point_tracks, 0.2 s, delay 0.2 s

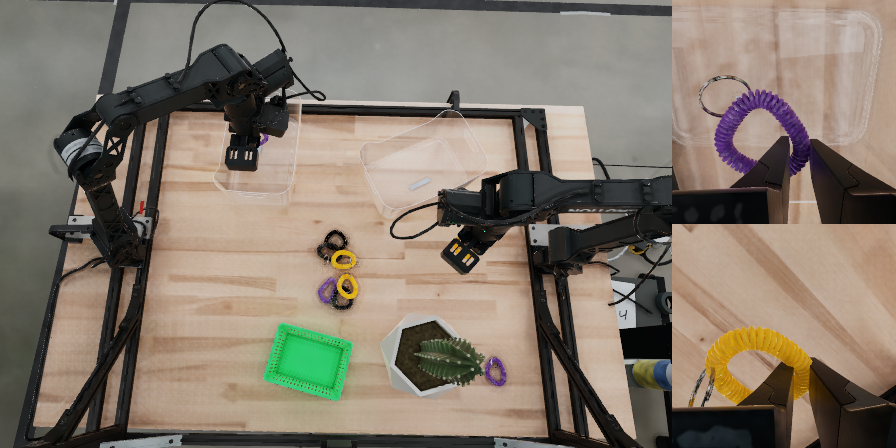R 276 33 887, 1 30 95, 69 -69 21, 7. L -180 -171 937, -3 31 95, -5 95 -31, 10. Camera 981, 1 -29 -96
0: (493.6, 222.1, 0.772)
1: (469.4, 245.1, 0.884)
2: (477.9, 235.6, 0.889)
10: (241.3, 112.3, 0.823)
11: (250.4, 149.6, 0.933)
12: (251.9, 137.1, 0.942)

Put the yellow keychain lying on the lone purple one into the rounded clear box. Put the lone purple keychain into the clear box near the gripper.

0: (461.1, 162.2, 0.788)
1: (441.6, 190.4, 0.901)
2: (449.8, 186.0, 0.904)
10: (242.4, 123.5, 0.913)
11: (250.6, 154.3, 1.024)
12: (251.8, 146.6, 1.030)
